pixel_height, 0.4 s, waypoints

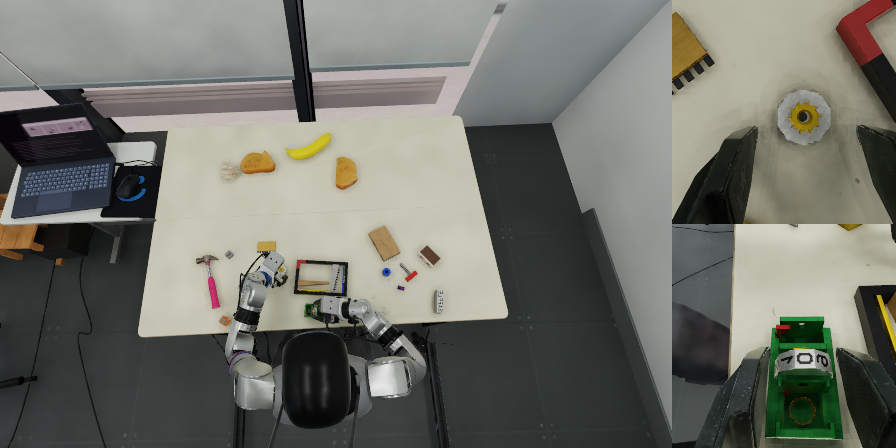R -64 1067 109, -87 49 4, 7 5 100, 39. L -188 1078 232, 29 87 41, 82 -1 -57, 57. Camera 1104, 0 94 35, 100 0 0

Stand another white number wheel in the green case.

R319308069498500501499 L281270013501501501501
